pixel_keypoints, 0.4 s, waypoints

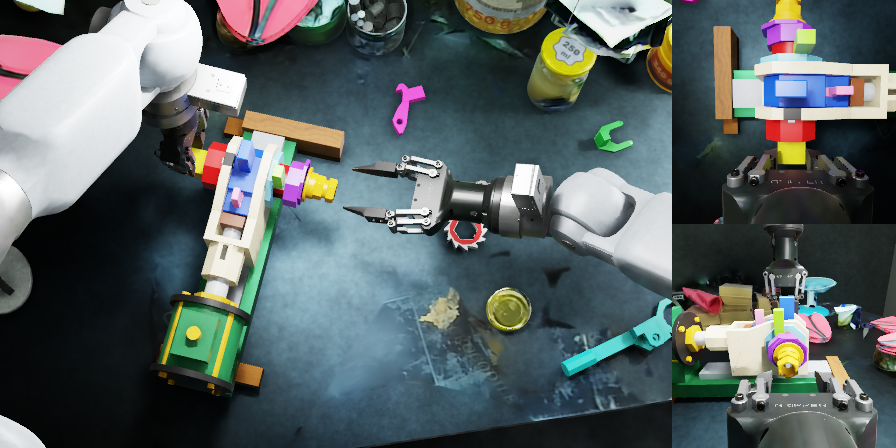R 25 -44 1226, -94 -12 31, 22 -92 32, 51. L -181 -81 1236, 2 33 94, -23 92 -32, 33. Camera 1278, 0 -31 -95

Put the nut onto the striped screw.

R606494495511497513522413477 L344347500358417504362396496
